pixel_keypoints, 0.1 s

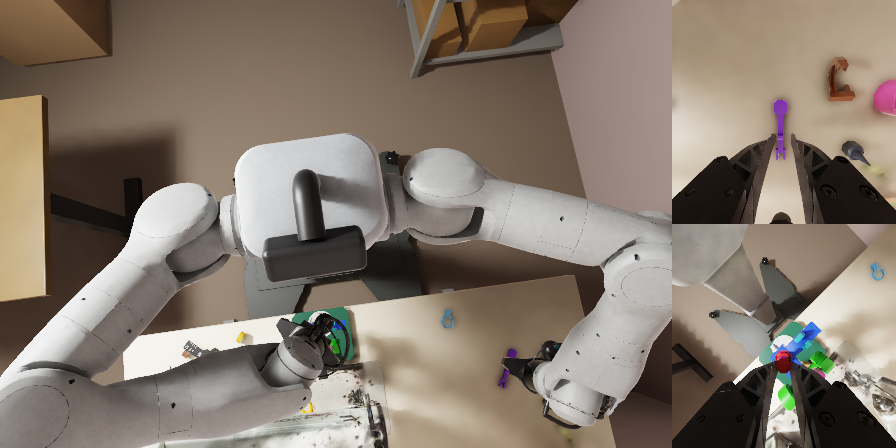R -40 235 858, 13 -1 99, 80 59 -10, 16. L 446 355 952, 2 22 98, 92 39 -10, 25. Camera 1047, 0 -16 -99

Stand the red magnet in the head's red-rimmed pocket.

R471684503479654502485662504 L703726500689721500670708500
